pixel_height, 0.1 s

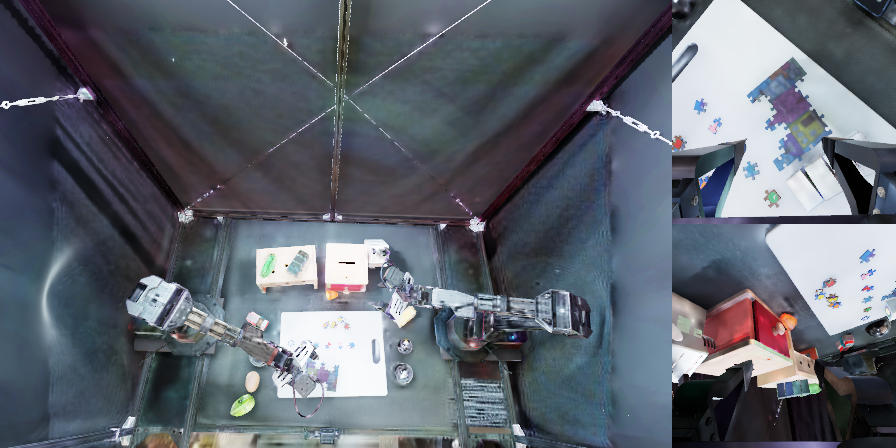R 169 1089 287, -67 71 23, -47 -15 -87, 63. L -42 1166 75, 46 88 -11, -67 26 -69, 63. Camera 1252, 3 90 44, 100 -4 0

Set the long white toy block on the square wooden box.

R376295164 L308365084508513507500
